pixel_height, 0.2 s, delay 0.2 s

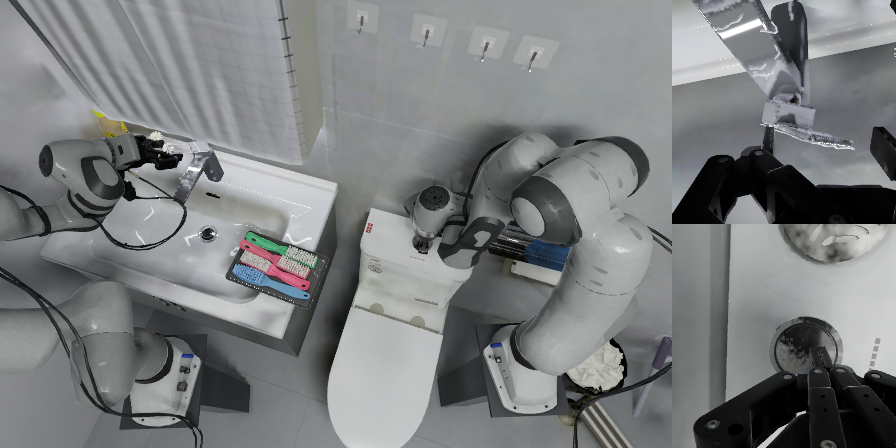R 248 1226 526, 10 99 10, -22 12 -97, 0. L -489 988 712, 44 69 57, -79 0 61, 74. Camera 1618, -2 90 43, 100 2 0

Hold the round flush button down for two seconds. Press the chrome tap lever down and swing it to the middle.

R424239388500500501499 L173150625500500500501
